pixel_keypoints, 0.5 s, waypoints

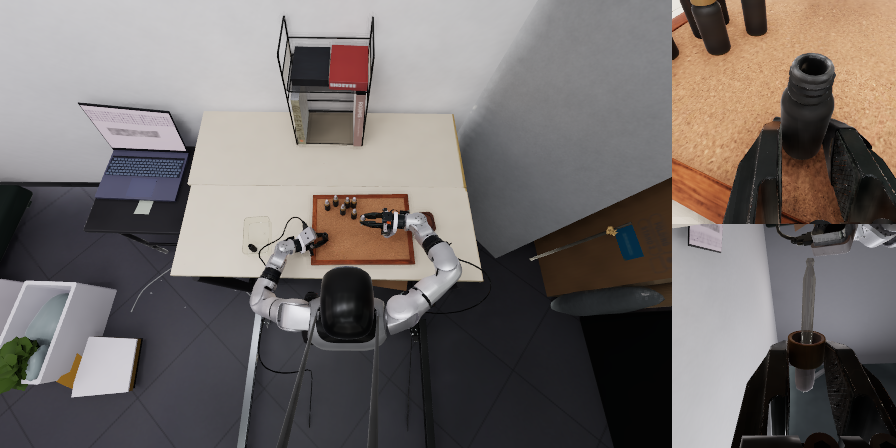R 92 -15 911, -99 -6 13, -11 89 -44, 19. L -44 54 1061, 84 -22 49, 41 85 -33, 22. Camera 1045, -1 -36 -93

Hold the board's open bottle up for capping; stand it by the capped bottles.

R556483496520489478521497488 L472507458503515448503508442
